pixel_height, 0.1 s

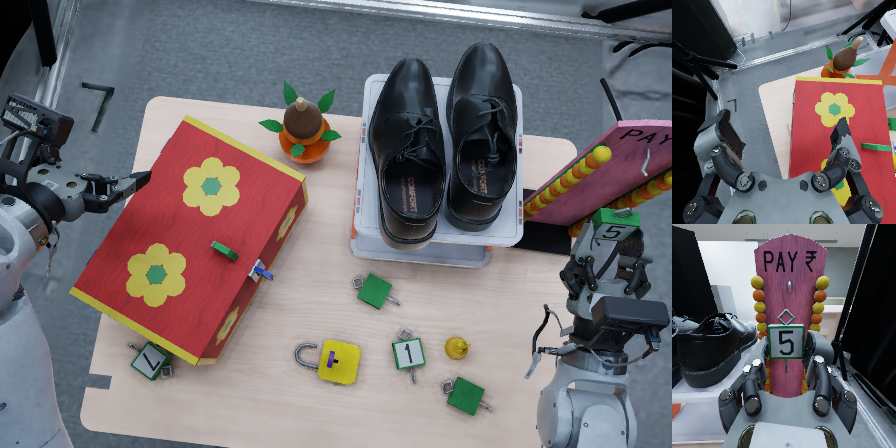R 344 666 158, 12 -28 95, 99 -2 -13, 50. L -307 689 267, 32 57 76, 92 1 -39, 121. Camera 943, 0 97 24, 100 0 0

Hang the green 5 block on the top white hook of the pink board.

R626215306519502499482
